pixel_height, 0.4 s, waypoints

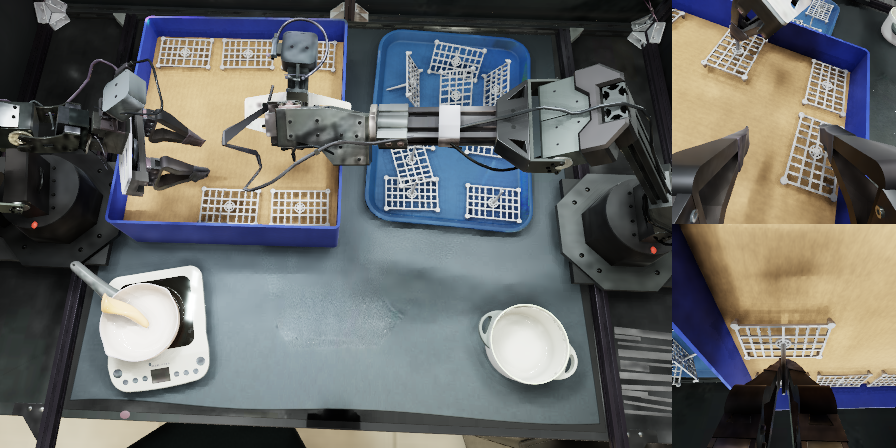R -53 701 428, 1 81 59, -100 -1 4, 2. L -202 662 333, 82 56 9, 23 -20 -95, 53. Camera 813, 0 95 32, 100 0 0

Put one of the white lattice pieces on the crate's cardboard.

R303116106500499499498 L199156151
